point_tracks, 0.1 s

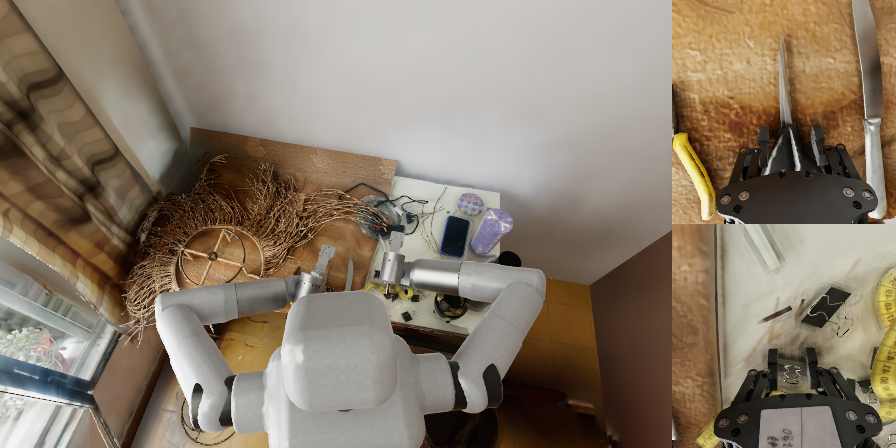R 169 178 1300, 8 22 97, 97 19 -12, 24. L -41 209 1275, 12 14 98, 96 25 -16, 39. Camera 1224, 0 -50 -86
0: (389.4, 274.6, 1.183)
1: (380.7, 276.8, 1.303)
2: (394.1, 279.5, 1.297)
10: (316.9, 289.7, 1.157)
11: (332.0, 291.3, 1.270)
12: (314.6, 286.2, 1.279)

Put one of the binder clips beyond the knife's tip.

0: (388.1, 267.7, 1.162)
1: (383.2, 271.3, 1.280)
2: (389.3, 272.6, 1.277)
10: (313.1, 284.0, 1.120)
11: (329.7, 284.2, 1.233)
12: (311.6, 278.9, 1.243)
